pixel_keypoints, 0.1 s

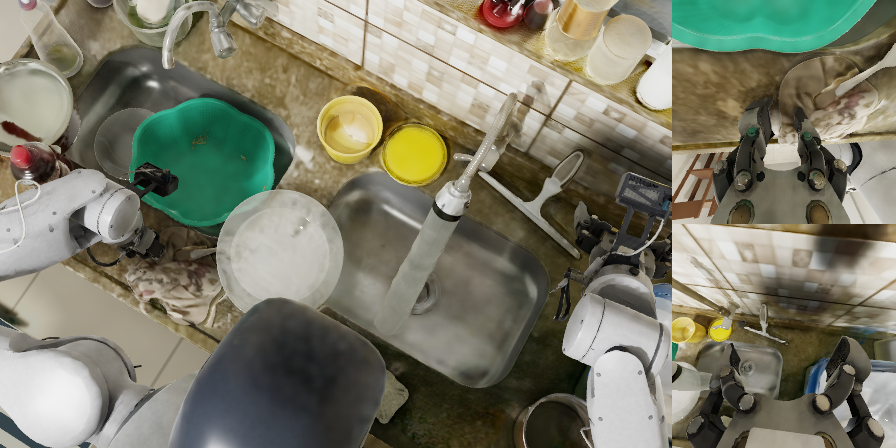R 392 -5 1132, 31 -56 77, 93 36 -11, 121. L -322 45 1446, 9 30 95, 88 42 -22, 27. Camera 1416, 0 -28 -96

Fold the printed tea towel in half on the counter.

L292509503319543504309536500
